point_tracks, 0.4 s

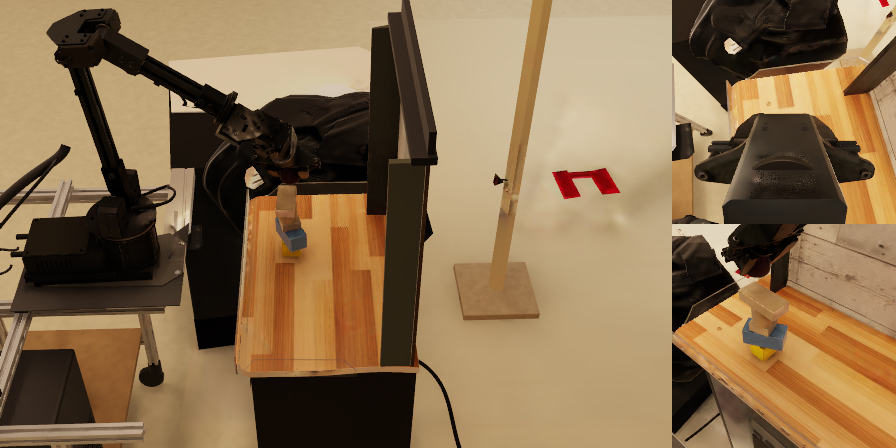R -71 -83 1340, 8 22 97, 99 7 -10, 31. Camera 966, 0 -76 -65
0: (278.4, 145.6, 1.223)
1: (273.5, 168.6, 1.343)
2: (306.3, 170.7, 1.338)

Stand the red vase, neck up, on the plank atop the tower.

0: (273.6, 158.2, 1.218)
1: (272.1, 179.7, 1.338)
2: (300.6, 181.9, 1.333)
